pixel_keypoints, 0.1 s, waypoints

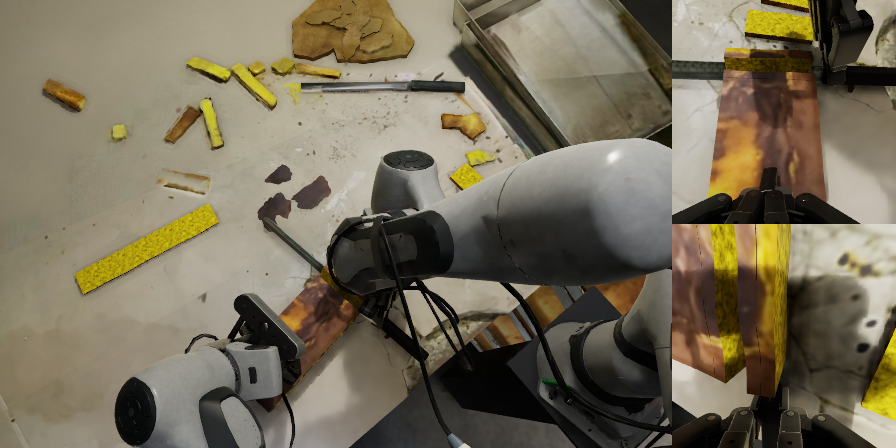R 81 171 911, -5 74 67, 58 -53 62, 17. L -75 203 863, 42 -1 91, 71 62 -32, 1. Camera 943, 0 -31 -95

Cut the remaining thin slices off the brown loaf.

R551577498541648505546636493 L417701499460680501454671499
